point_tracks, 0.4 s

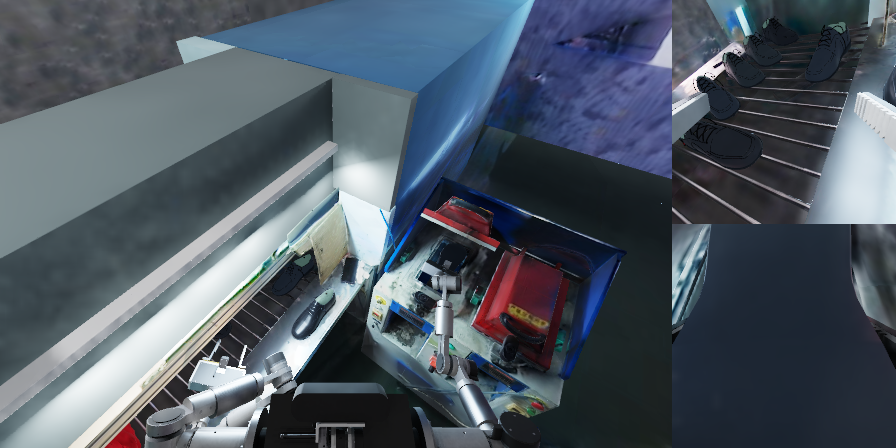R 522 209 1339, 47 -4 88, 80 43 -41, 92. L -393 460 1063, 1 -45 89, 95 29 13, 92. Camera 1267, 0 -68 -73
0: (442.5, 272.9, 1.233)
1: (434.8, 262.2, 1.362)
2: (457.4, 273.9, 1.316)
10: (219.7, 375.4, 0.956)
11: (246.6, 349.3, 1.071)
12: (217.0, 342.3, 1.056)

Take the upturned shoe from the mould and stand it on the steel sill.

0: (442.8, 272.3, 1.237)
1: (435.2, 261.6, 1.366)
2: (457.8, 273.2, 1.320)
